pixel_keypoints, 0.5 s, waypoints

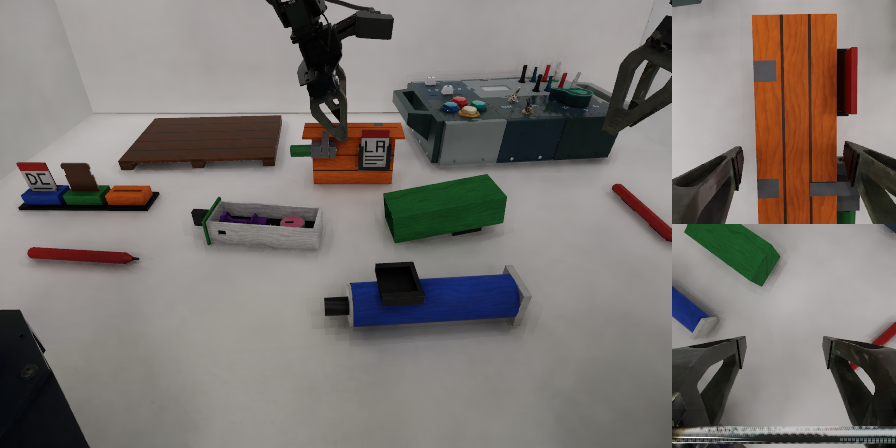R 307 -111 418, -28 71 64, 74 -27 62, 67. L 7 -153 600, 35 75 56, 0 60 -80, 67. Camera 324, -1 -80 -60

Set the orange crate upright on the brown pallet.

R875162502773351498797339505 L482256521511390514510353519
